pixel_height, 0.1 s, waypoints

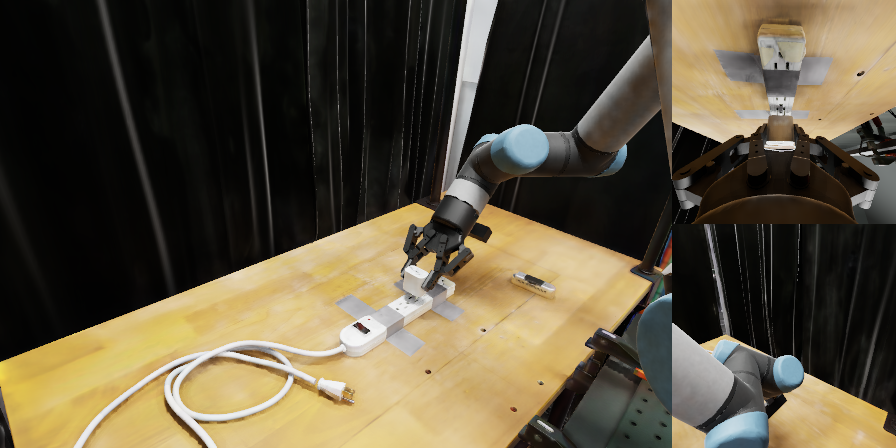R 167 442 671, -52 70 -48, 67 -1 -74, 40. Camera 518, 1 45 89, 100 -3 0

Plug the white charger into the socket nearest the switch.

R424273077500500500485
